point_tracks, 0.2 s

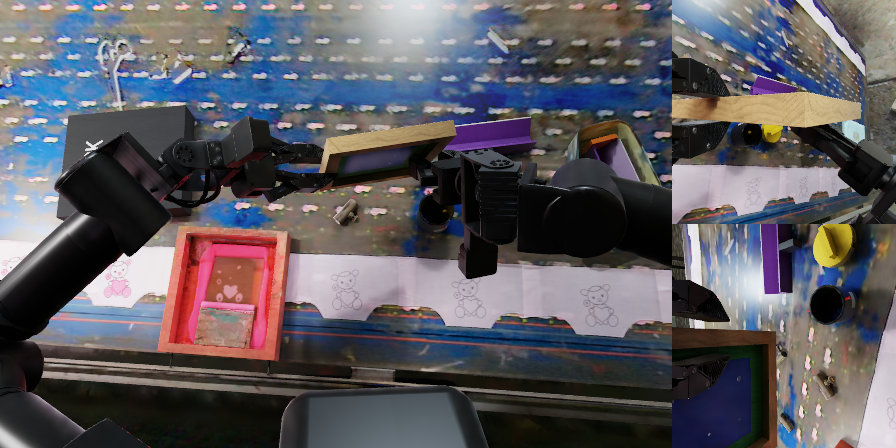R 157 -108 814, -17 -34 92, -98 16 -12, 37. L -17 -91 799, 80 -6 59, 18 97 -15, 24. Camera 1015, -8 -29 -95
0: (458.5, 177.8, 0.703)
1: (445.7, 157.4, 0.817)
2: (413.1, 162.2, 0.810)
10: (260.4, 167.7, 0.728)
11: (328.1, 181.3, 0.796)
12: (323.3, 155.8, 0.803)

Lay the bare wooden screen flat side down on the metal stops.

0: (458.5, 177.9, 0.703)
1: (444.7, 157.6, 0.817)
2: (414.2, 162.0, 0.810)
10: (260.3, 167.5, 0.728)
11: (326.8, 174.3, 0.798)
12: (324.6, 162.7, 0.801)
